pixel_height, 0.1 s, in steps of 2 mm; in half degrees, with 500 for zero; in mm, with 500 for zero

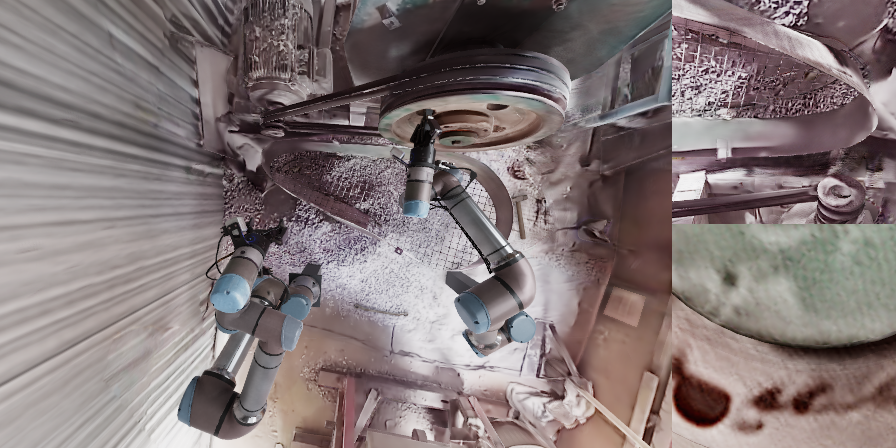R 240 823 270, 10 5 99, -34 94 -2, 0. L -255 798 -61, 1 87 49, -100 -2 6, 88. Camera 1723, -5 99 -9, 100 5 0

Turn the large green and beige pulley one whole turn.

R429112452501500506501
